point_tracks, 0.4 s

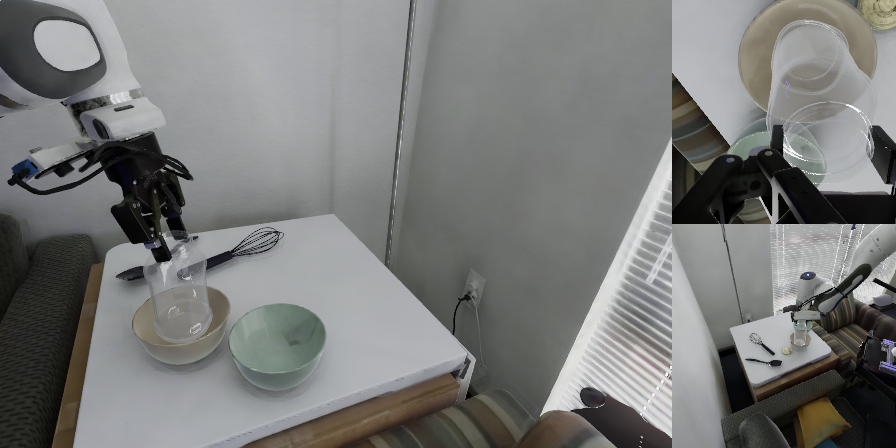R -246 31 563, 19 88 43, 2 -45 89, 60. Camera 498, 5 -89 -46
0: (138.1, 169.3, 0.511)
1: (159.7, 259.1, 0.527)
2: (181.9, 232.5, 0.599)

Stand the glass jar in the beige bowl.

0: (137.8, 174.5, 0.509)
1: (166.4, 257.0, 0.543)
2: (178.1, 243.2, 0.579)
